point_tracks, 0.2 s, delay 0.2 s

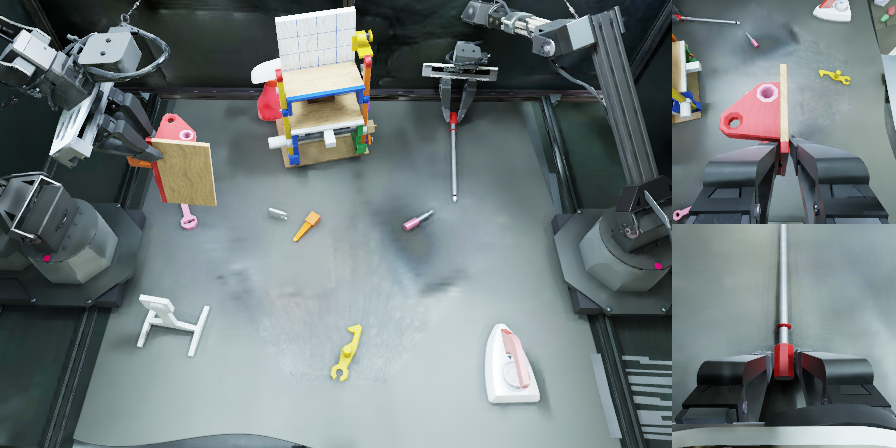R 253 -229 1089, -7 97 24, -99 -9 7, 15. L -233 -94 647, 61 44 66, -2 84 -54, 5. Camera 810, -1 -54 -84
0: (460.5, 59.1, 1.060)
1: (461.8, 118.1, 1.087)
2: (445.2, 117.0, 1.090)
10: (63.3, 92.7, 0.568)
11: (151.5, 158.0, 0.640)
12: (155.8, 142.9, 0.654)

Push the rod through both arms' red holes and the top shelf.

0: (463.8, 48.6, 1.034)
1: (461.5, 109.1, 1.062)
2: (451.8, 108.4, 1.063)
10: (81.2, 88.2, 0.564)
11: (167.5, 145.9, 0.649)
12: (171.2, 132.4, 0.656)
